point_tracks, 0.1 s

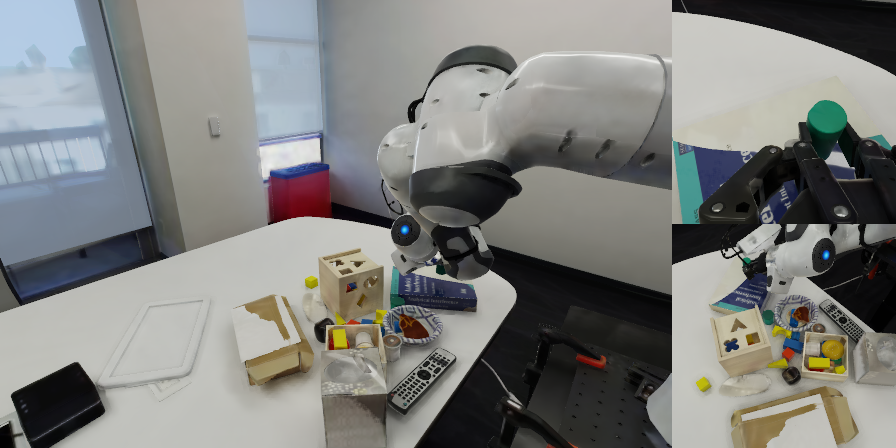R 309 110 1046, 47 28 84, 83 17 -53, 29. Camera 612, -4 -93 -37
0: (431.1, 252.9, 0.946)
1: (433.0, 259.5, 1.059)
2: (449.6, 263.4, 1.033)

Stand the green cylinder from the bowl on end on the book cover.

0: (433.5, 260.5, 0.960)
1: (440.0, 267.2, 1.066)
2: (446.7, 268.6, 1.056)
